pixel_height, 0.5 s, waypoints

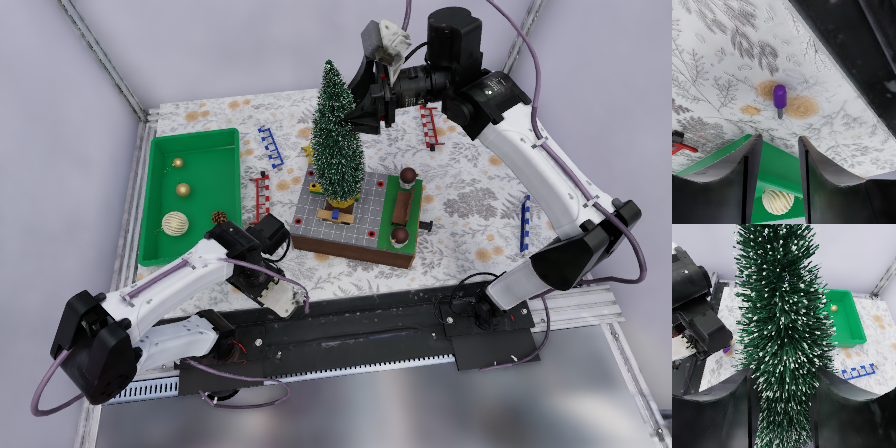R -8 462 441, -99 12 -9, -11 -14 98, 33. L -218 819 283, -3 100 2, -57 0 -82, 30. Camera 881, -2 89 46, 100 2 0

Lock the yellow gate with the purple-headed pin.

R337114419500500500467 L253283012500500498501
